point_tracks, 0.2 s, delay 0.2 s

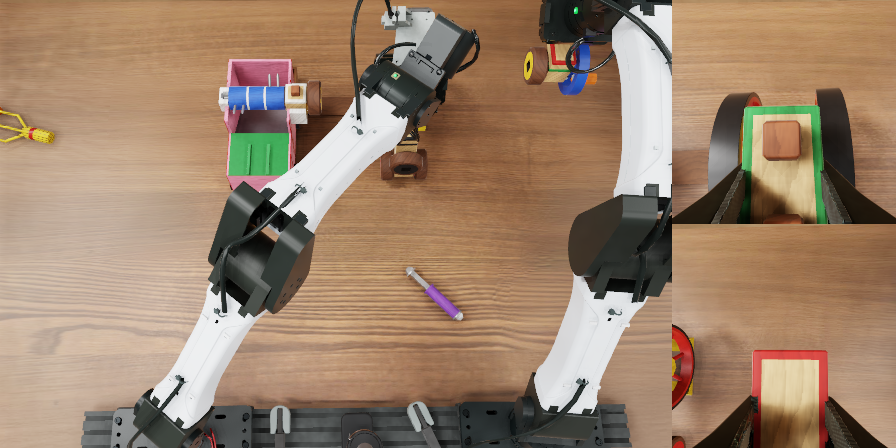R 309 -276 786, 1 -20 98, 100 2 -1, 31. L 107 -240 880, 3 -45 89, 100 0 -4, 31. Camera 905, -1 -32 -95
0: (598.7, 9.3, 0.668)
1: (541.7, 23.3, 0.786)
2: (578.7, 24.0, 0.785)
10: (412.0, 86.9, 0.773)
11: (421.9, 68.7, 0.879)
12: (388.7, 69.2, 0.881)

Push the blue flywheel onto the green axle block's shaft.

0: (598.7, 9.1, 0.668)
1: (553.0, 23.5, 0.786)
2: (567.5, 23.8, 0.785)
10: (410.6, 89.7, 0.780)
11: (409.1, 73.5, 0.889)
12: (396.3, 73.5, 0.889)
